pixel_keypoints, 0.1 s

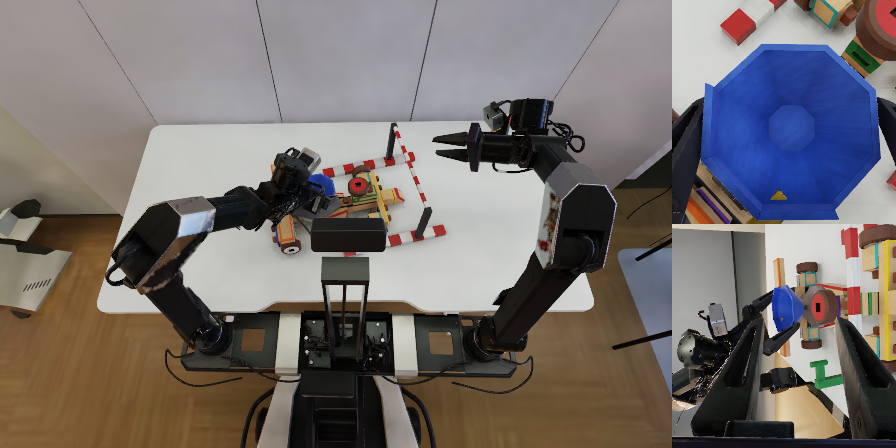R 232 -172 808, -85 -16 50, 38 45 81, 43. L -46 -85 880, 44 -25 86, 83 48 -28, 95. Camera 859, -2 -47 -88

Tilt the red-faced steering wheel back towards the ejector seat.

R662389500602372503606396497 L453463494501467495459432497
